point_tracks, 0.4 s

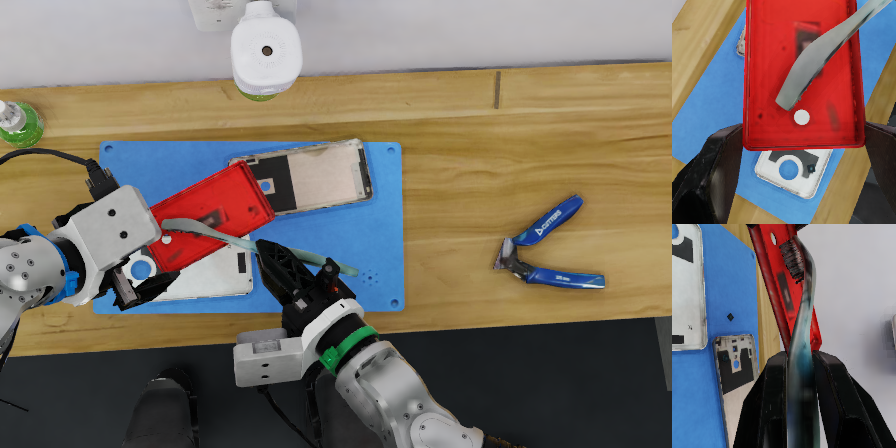R -65 29 734, -64 -64 43, 8 -61 -79, 14. L -171 18 743, 50 -16 85, 50 86 -13, 65. Camera 864, 6 -17 -98
0: (349.7, 347.2, 0.683)
1: (265.0, 265.8, 0.748)
2: (265.4, 244.1, 0.721)
10: (48.2, 271.4, 0.641)
11: (174.0, 283.4, 0.737)
12: (131.2, 204.9, 0.749)

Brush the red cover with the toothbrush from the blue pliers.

0: (349.6, 338.7, 0.657)
1: (264.9, 249.5, 0.718)
2: (264.5, 236.4, 0.702)
10: (48.4, 271.3, 0.641)
11: (163.6, 263.9, 0.740)
12: (141.7, 223.7, 0.746)
